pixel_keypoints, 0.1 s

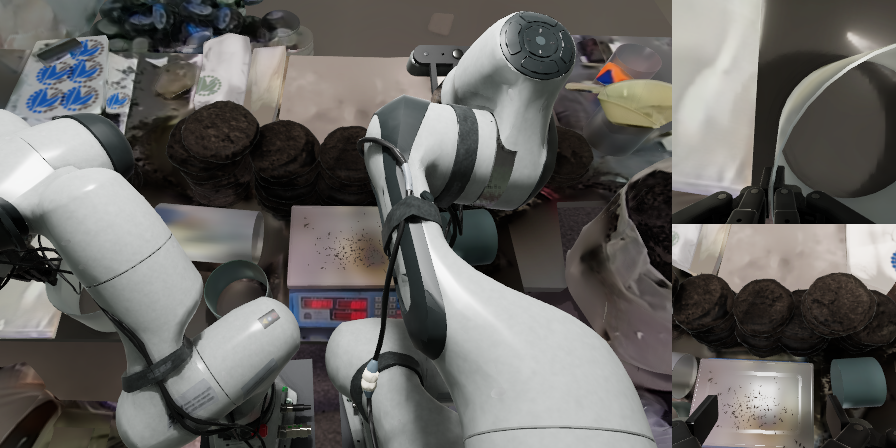R 152 -139 696, -6 4 100, 100 -1 6, 89. L -713 143 1005, 0 54 84, 99 -14 9, 6. Camera 1092, 3 -50 -87

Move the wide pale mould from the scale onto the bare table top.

L185551500221584500214586500
